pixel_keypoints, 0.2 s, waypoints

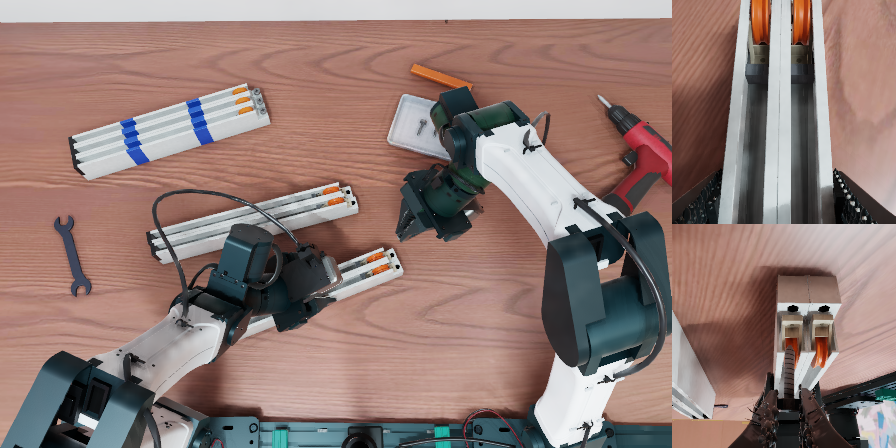R 104 13 846, -47 53 71, 43 84 -34, 11. L -21 98 879, 69 -1 73, 36 87 -33, 42. Camera 900, -4 -34 -94

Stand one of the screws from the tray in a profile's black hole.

R624452494566508489571526493 L428604500489602508484585492
